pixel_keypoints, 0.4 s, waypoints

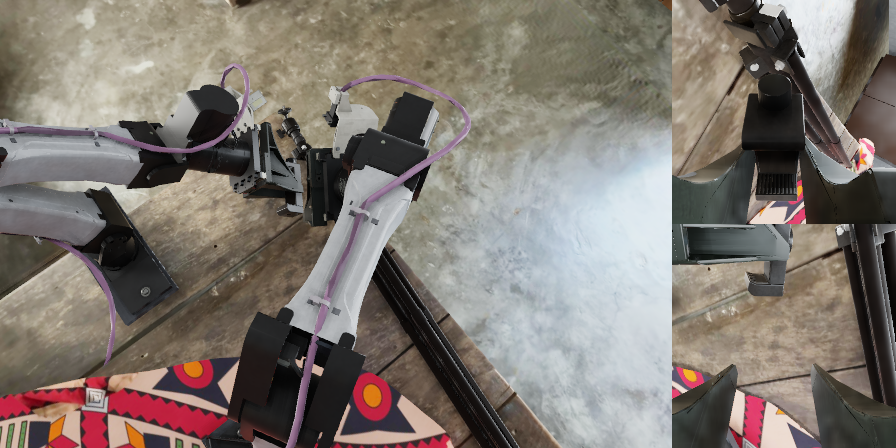R -18 -18 779, -46 -4 88, 88 -8 46, 51. L -75 -60 873, 76 7 65, 64 -23 -73, 30. Camera 893, 0 -32 -95

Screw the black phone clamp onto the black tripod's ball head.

R549458485499497507545474491 L367343453437394464431399439
